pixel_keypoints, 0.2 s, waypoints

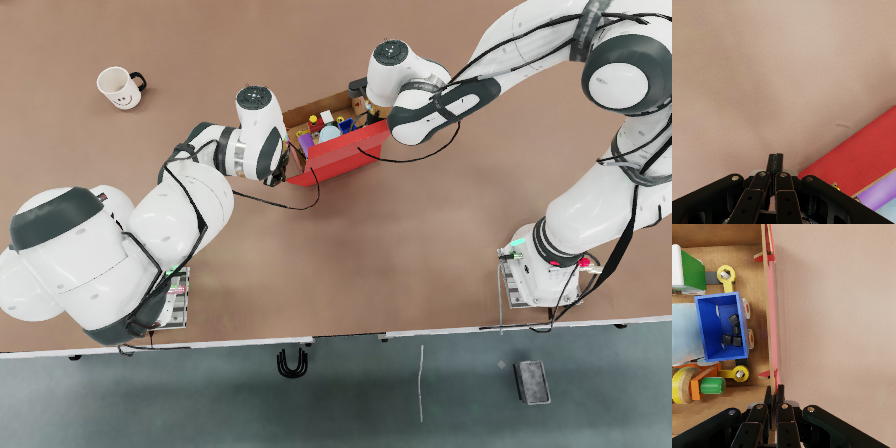R 116 -235 1186, 2 31 95, 93 -35 10, 6. L -148 -127 1155, 3 34 94, 32 -89 31, 3. Camera 1139, -1 -31 -95

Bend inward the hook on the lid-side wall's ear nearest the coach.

R545340500538377501545375500 L439395502448424500445431503
